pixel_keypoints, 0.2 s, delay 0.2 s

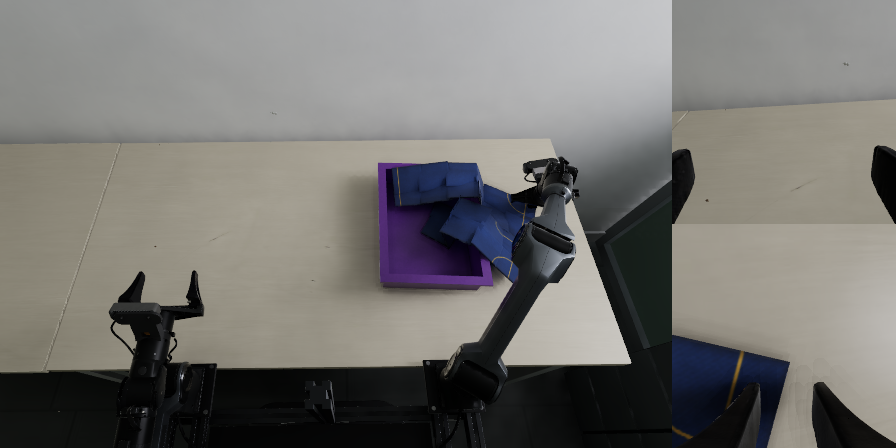R 580 -59 1104, 28 24 93, 96 -5 -28, 29. L -346 112 793, -4 -82 57, 100 -1 7, 100. Camera 968, -1 -49 -87

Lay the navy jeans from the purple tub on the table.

R715446461693469466715467464
